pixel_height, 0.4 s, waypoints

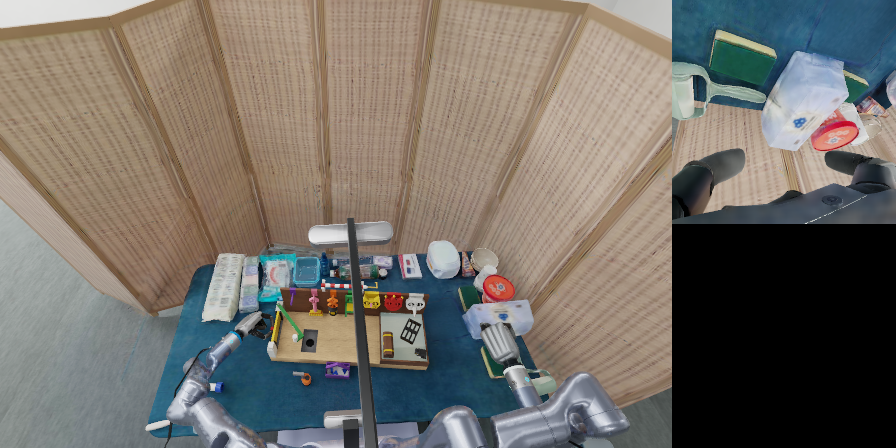R 493 1000 440, 38 82 42, -49 -21 85, 62, tips -15 88 131, -23 143 135, -28 81 85, -45 82 78, -63 85 72. L -271 1185 558, 86 51 -6, 6 1 100, 11, tips -6 95 113, 14 112 143, 16 84 79, 34 90 74, 51 88 66. Camera 1252, -2 73 69, 100 2 0

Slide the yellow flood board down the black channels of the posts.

R499337252500500500506t500500500i500499500m500500500 L273330067500500500512t500499502i500502501
